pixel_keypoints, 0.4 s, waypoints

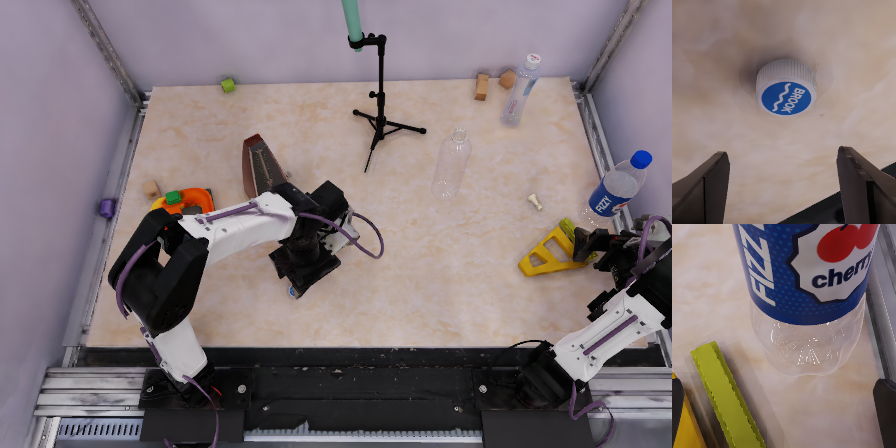R 539 17 983, 5 -80 59, 100 6 0, 87. L -84 116 969, 4 49 87, 61 68 -41, 49. Camera 952, -4 -48 -87

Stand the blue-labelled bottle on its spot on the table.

R779537537739461532794465524 L451547500469608499448566501
